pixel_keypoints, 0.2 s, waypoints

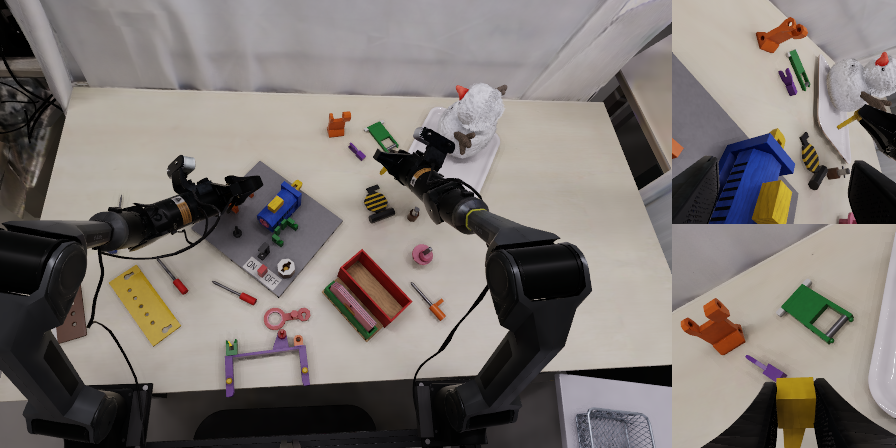R 132 -143 902, -25 -47 85, 85 31 42, 18. L -178 -74 826, 67 -36 65, 64 -15 -75, 69. Camera 859, 11 -41 -91

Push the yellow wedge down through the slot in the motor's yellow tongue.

R561429487527390476535390468 L356475500423437497400452502
